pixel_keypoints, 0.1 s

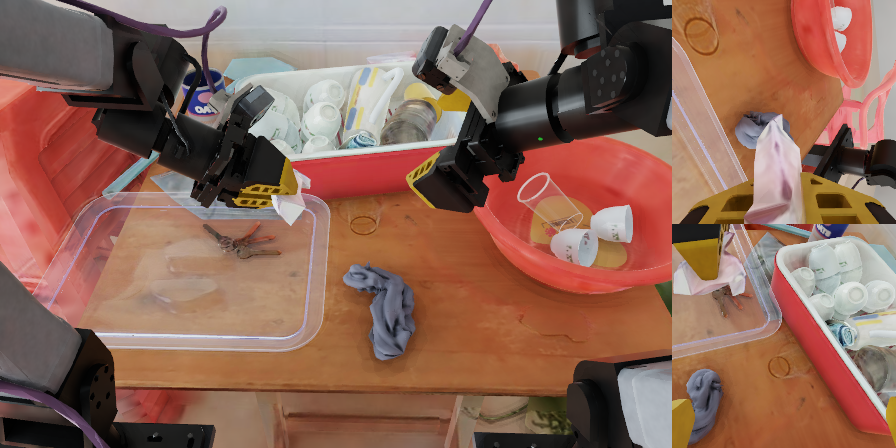R 98 -85 513, -65 6 76, 38 -83 40, 92. L -57 -39 564, 85 36 38, 51 -39 -77, 9. Camera 499, -2 -72 -69

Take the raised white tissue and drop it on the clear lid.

R745310468609444470652332501 L312418496419483517411497501
